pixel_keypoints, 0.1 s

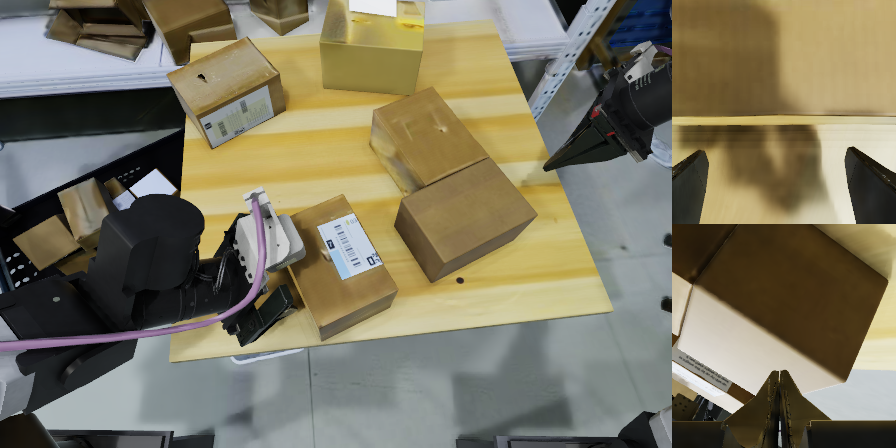R 280 -82 513, -48 31 82, 70 70 14, 0. L -71 78 510, 72 -6 69, 45 80 -40, 63. Camera 548, 0 -44 -90

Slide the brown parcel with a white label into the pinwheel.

R824330500 L358617500463636496436547500
